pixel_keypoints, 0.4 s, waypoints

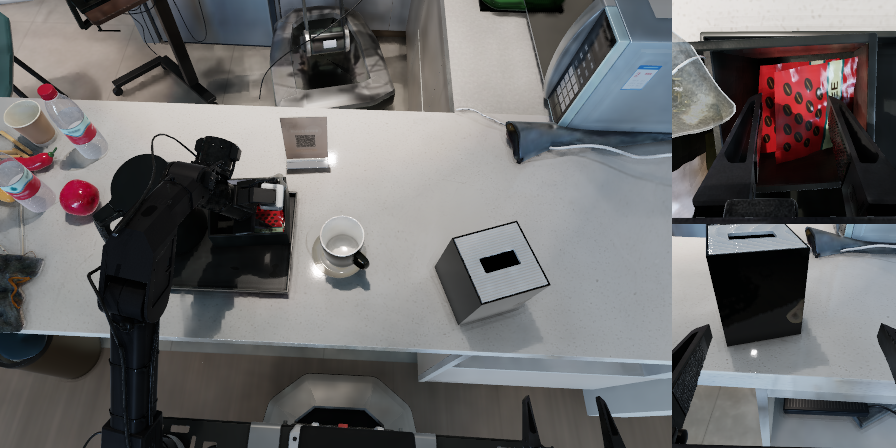R 341 272 638, 1 -88 47, 100 0 -2, 101. L -142 -20 886, 49 21 84, -3 97 -23, 38. Camera 855, 0 -44 -90

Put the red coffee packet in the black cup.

L393470513431510512433475511
